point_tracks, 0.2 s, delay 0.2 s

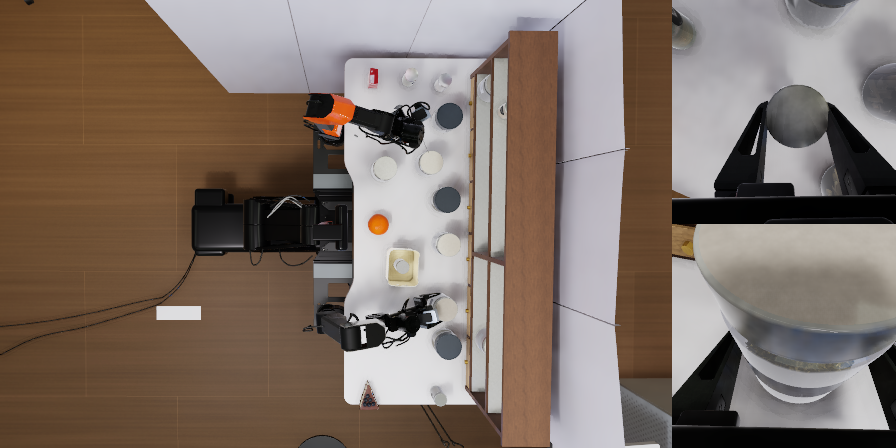R 353 277 1948, 89 -22 40, 23 97 2, 79. L 238 -323 1871, 43 -26 87, 47 88 3, 41. Camera 2001, 1 3 -100
0: (410.8, 316.4, 1.900)
1: (437.4, 292.1, 1.947)
2: (444.0, 320.6, 1.950)
10: (397.1, 128.3, 1.767)
11: (414.0, 132.5, 1.872)
12: (405.2, 115.7, 1.870)

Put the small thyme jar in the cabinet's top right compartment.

0: (411.8, 317.0, 1.884)
1: (440.1, 295.1, 1.926)
2: (445.5, 319.6, 1.928)
10: (397.6, 130.0, 1.755)
11: (414.0, 132.7, 1.859)
12: (407.3, 119.3, 1.858)
